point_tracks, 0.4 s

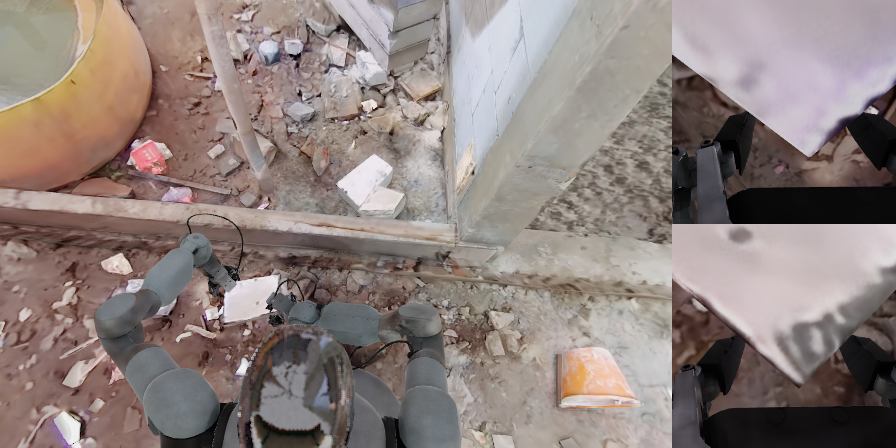R -213 301 1469, -41 7 91, 57 -76 32, 74. L -384 243 1496, 17 55 82, -66 68 -32, 72. Camera 1574, 1 -41 -91
0: (287.1, 311.0, 1.360)
1: (269.1, 317.8, 1.454)
2: (285.2, 296.5, 1.484)
10: (218.8, 275.4, 1.397)
11: (222.8, 298.9, 1.481)
12: (241.1, 280.7, 1.510)

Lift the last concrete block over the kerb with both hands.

0: (289.6, 302.4, 1.262)
1: (270.6, 305.7, 1.361)
2: (286.0, 284.0, 1.380)
10: (225.9, 266.9, 1.302)
11: (234.4, 288.3, 1.397)
12: (251.5, 269.9, 1.412)
